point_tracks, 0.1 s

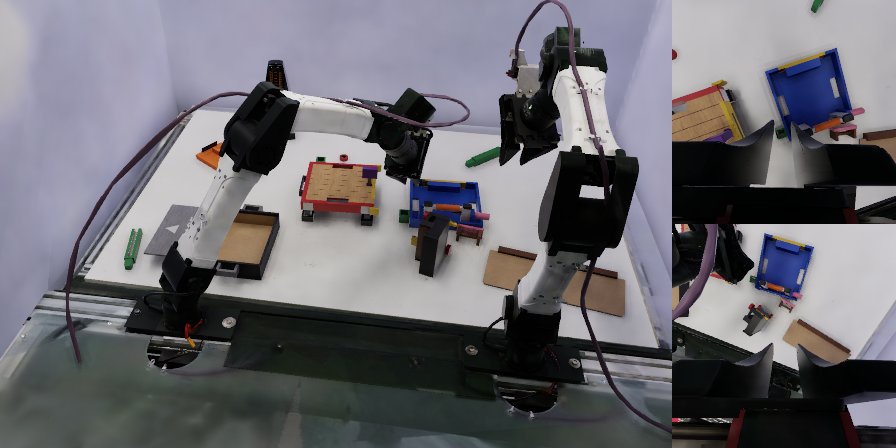R 324 -124 1115, -21 28 94, 97 -2 22, 36. L 165 -102 1340, 36 16 92, 90 20 -39, 26. Camera 863, 0 -77 -63
0: (548.2, 127.6, 1.003)
1: (499.1, 155.9, 1.109)
2: (527.2, 156.0, 1.121)
10: (396.3, 163.7, 1.229)
11: (421.1, 179.2, 1.331)
12: (401.2, 175.7, 1.349)

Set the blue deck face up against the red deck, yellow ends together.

10: (404.5, 169.8, 1.236)
11: (421.5, 183.5, 1.345)
12: (400.7, 181.3, 1.357)
